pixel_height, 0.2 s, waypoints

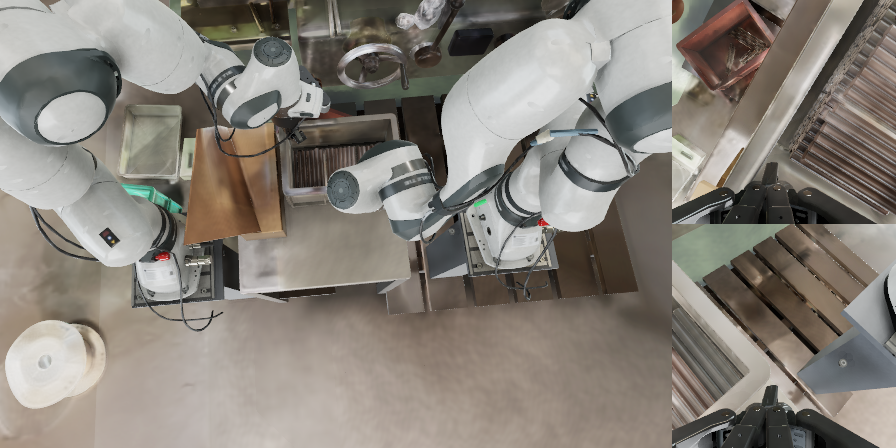R 149 987 313, 41 87 27, 75 -16 -64, 0. L -128 997 473, -2 100 0, 59 1 -81, 0. Camera 1126, -1 97 23, 100 1 0

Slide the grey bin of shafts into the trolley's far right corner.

R394175141504498502501 L285126130501499500500
